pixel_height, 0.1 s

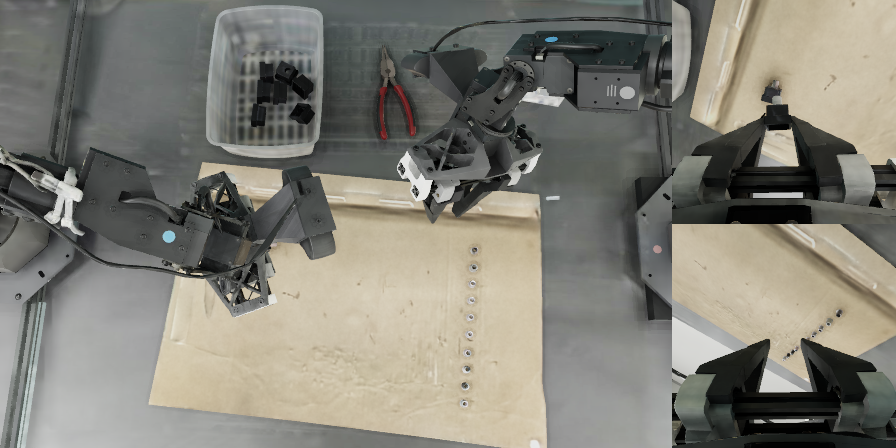R 99 657 180, -25 89 -38, 87 37 31, 27. L -132 696 143, 9 98 17, 32 13 -94, 23. Camera 788, -4 97 24, 100 4 0

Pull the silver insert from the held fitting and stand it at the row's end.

R407176180474474542501 L282233138530475465477
